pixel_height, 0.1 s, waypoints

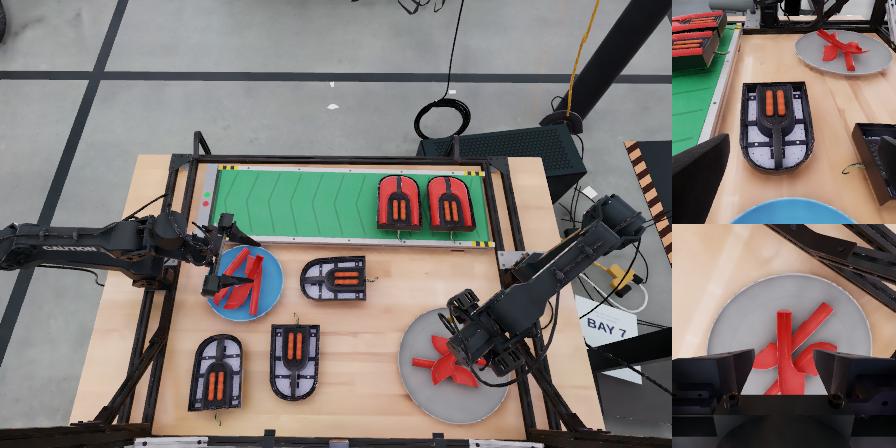R 311 930 141, 8 99 -6, 49 -9 -87, 60. L -186 847 290, 92 37 -10, -10 -1 -99, 79. Camera 1034, 0 91 41, 100 0 0

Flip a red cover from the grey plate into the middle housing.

R475340088500500500495 L252262187500500500501
